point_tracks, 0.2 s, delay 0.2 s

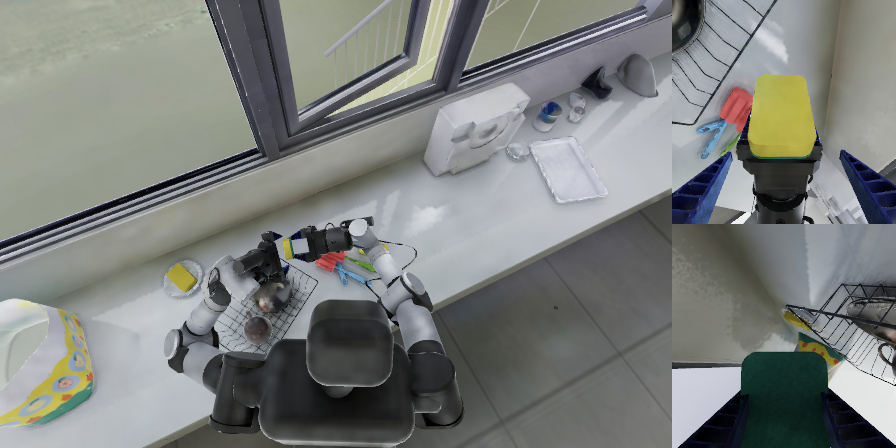R -168 86 1247, -91 14 39, 19 98 11, 57. L -177 92 1153, 27 -17 95, -24 -96 -10, 99. Camera 1326, -2 -44 -90
0: (319.3, 243.7, 1.200)
1: (287.8, 237.3, 1.243)
2: (292.2, 257.7, 1.251)
10: (267.3, 260.8, 1.039)
11: (279.1, 234.4, 1.147)
12: (288.2, 268.1, 1.159)

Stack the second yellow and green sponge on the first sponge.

0: (319.3, 243.7, 1.200)
1: (288.2, 238.8, 1.243)
2: (291.9, 256.2, 1.250)
10: (274.9, 258.2, 1.079)
11: (286.6, 238.6, 1.190)
12: (292.3, 260.2, 1.197)
